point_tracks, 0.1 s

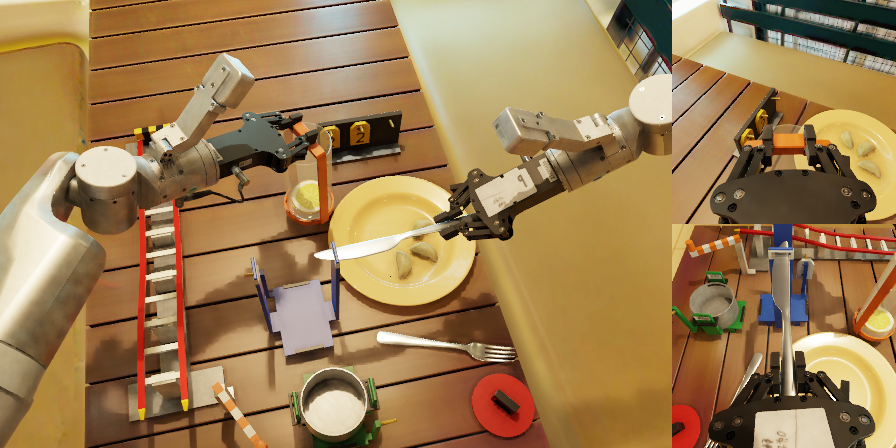R 137 0 702, -84 45 32, -27 -84 48, 13. L -48 -122 753, 76 -36 55, 61 68 -40, 28. Camera 809, 0 -50 -87
0: (543.1, 177.2, 0.663)
1: (453.8, 235.7, 0.694)
2: (444.1, 213.1, 0.709)
10: (219.1, 157.2, 0.688)
11: (310.2, 141.5, 0.744)
12: (288.7, 118.9, 0.763)

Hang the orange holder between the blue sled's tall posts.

0: (543.1, 177.3, 0.663)
1: (451.9, 231.3, 0.696)
2: (445.9, 217.5, 0.706)
10: (202.1, 161.7, 0.676)
11: (293.8, 144.6, 0.732)
12: (286.0, 134.0, 0.741)
